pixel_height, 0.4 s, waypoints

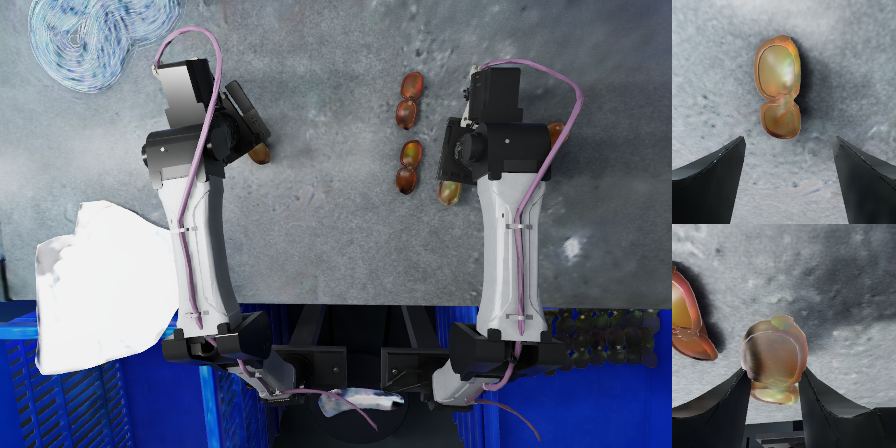R 164 702 -25, 1 100 -1, 99 -1 -16, 34. L -214 688 35, -11 97 22, 85 -2 52, 66. Camera 761, -7 98 -17, 100 7 0

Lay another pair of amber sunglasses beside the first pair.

R447173053500501501466 L246143057497496501499
